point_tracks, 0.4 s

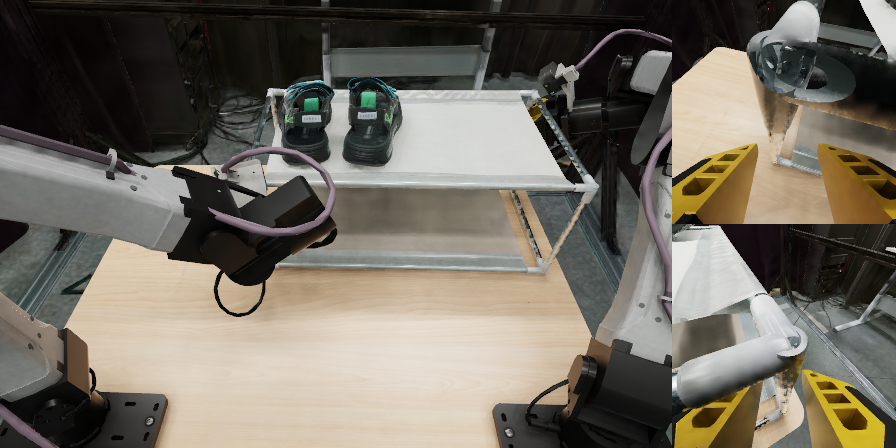R 349 -190 766, -81 -2 59, 45 -67 59, 35. L -116 1 608, -13 -20 97, 97 -24 8, 54. Camera 548, -2 -69 -72
0: (593.7, 115.2, 0.695)
1: (516.5, 131.8, 0.750)
2: (521.6, 116.8, 0.782)
10: (253.9, 244.8, 0.491)
11: (283.7, 219.1, 0.611)
12: (235.4, 230.9, 0.605)

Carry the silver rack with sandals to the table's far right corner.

0: (617.3, 112.4, 0.675)
1: (536.1, 130.0, 0.729)
2: (540.7, 114.3, 0.764)
10: (251.1, 261.1, 0.464)
11: (277.3, 225.8, 0.583)
12: (225.4, 236.7, 0.572)
